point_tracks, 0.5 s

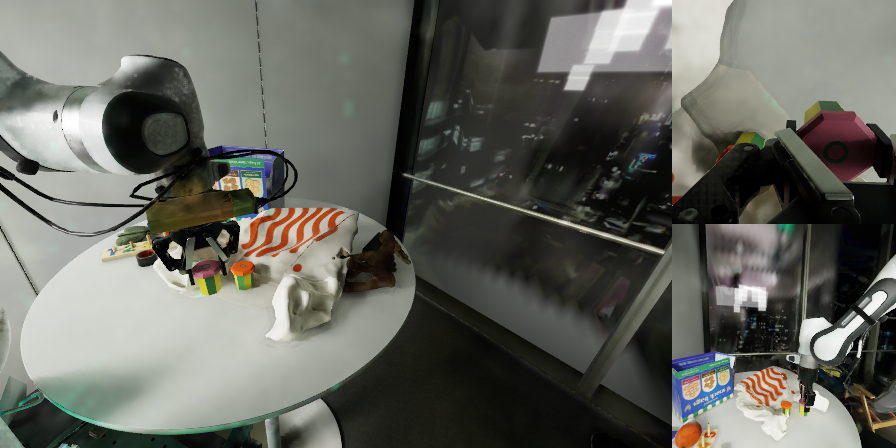R -244 96 524, -2 89 46, -84 23 -49, 52. Camera 426, 3 -90 -44
0: (194.3, 217.5, 0.469)
1: (227.6, 268.3, 0.541)
2: (186.9, 280.6, 0.506)

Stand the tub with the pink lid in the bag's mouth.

0: (233.5, 212.3, 0.498)
1: (247.2, 263.6, 0.563)
2: (234.9, 271.3, 0.538)
